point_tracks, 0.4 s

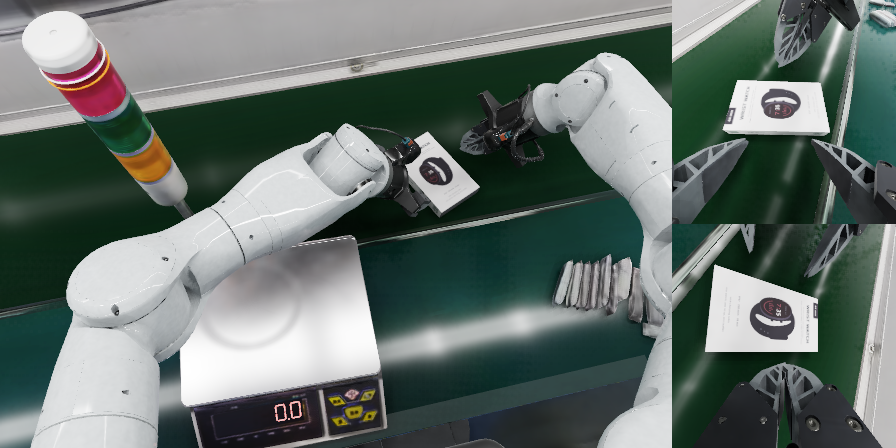R 259 -156 871, -49 18 85, -51 -85 -11, 0. L 137 -77 842, 51 1 86, 57 74 -35, 79. Camera 782, 0 -42 -91
0: (519.2, 122.0, 0.769)
1: (470.2, 149.3, 0.872)
2: (465.4, 140.4, 0.870)
10: (381.4, 177.2, 0.739)
11: (424.8, 202.5, 0.825)
12: (392.3, 165.5, 0.860)

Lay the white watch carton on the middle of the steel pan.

0: (516.3, 125.3, 0.777)
1: (468.2, 152.1, 0.881)
2: (463.4, 143.3, 0.879)
10: (381.0, 178.9, 0.748)
11: (423.8, 203.8, 0.834)
12: (391.6, 167.1, 0.869)
